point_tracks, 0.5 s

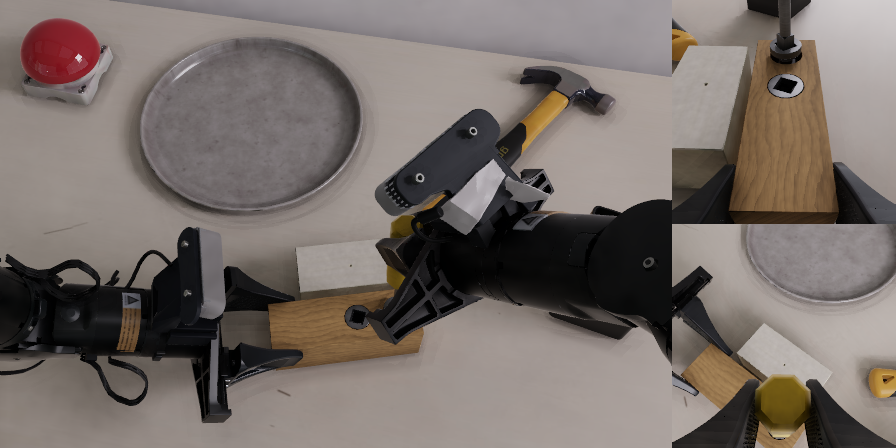R 54 13 516, -48 -5 87, 72 -60 36, 24. L -50 98 625, 87 13 48, 16 84 -51, 48. Camera 632, 0 -51 -86
0: (518.6, 255.1, 0.411)
1: (386.3, 257.9, 0.508)
2: (425.1, 223.5, 0.524)
10: (153.6, 322.5, 0.567)
11: (286.9, 364.3, 0.608)
12: (277.8, 296.5, 0.643)

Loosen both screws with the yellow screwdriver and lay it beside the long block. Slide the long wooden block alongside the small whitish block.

0: (541.1, 199.0, 0.429)
1: (397.9, 252.2, 0.506)
2: (402.6, 230.1, 0.517)
10: (153.6, 322.5, 0.567)
11: (283.9, 342.0, 0.619)
12: (280.6, 317.1, 0.632)
